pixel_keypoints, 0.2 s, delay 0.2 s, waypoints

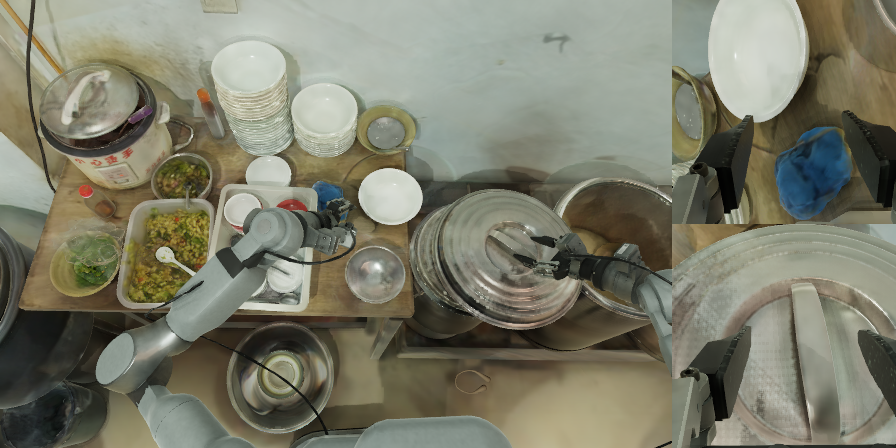R 443 55 1023, -52 -24 82, 73 -63 27, 64. L 33 -17 1051, 45 -13 88, -29 91 29, 50. Camera 1095, 0 -42 -91

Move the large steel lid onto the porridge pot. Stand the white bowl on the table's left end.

R738552503679549504698516503 L502488520517500519528468522
